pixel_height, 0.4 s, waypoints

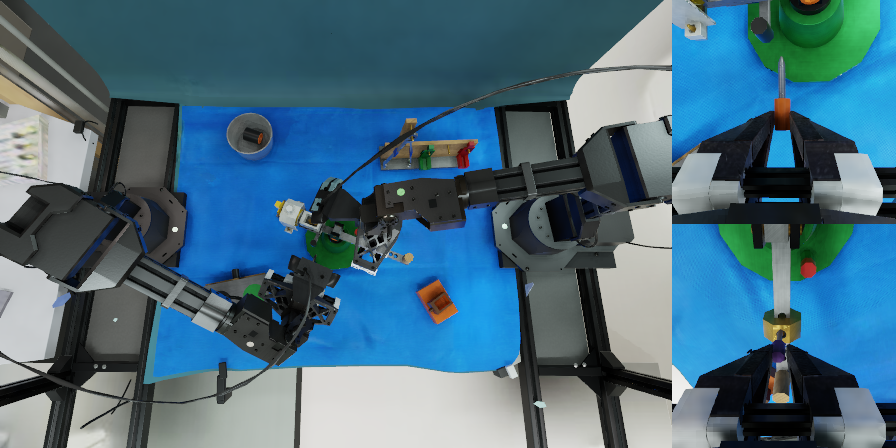R 91 636 113, 6 99 -9, 39 6 92, 11. L -51 696 49, 12 80 58, 91 14 -38, 12. Camera 772, 2 97 23, 100 -2 0

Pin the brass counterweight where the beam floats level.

R377243129500500498489 L307276076500500500492
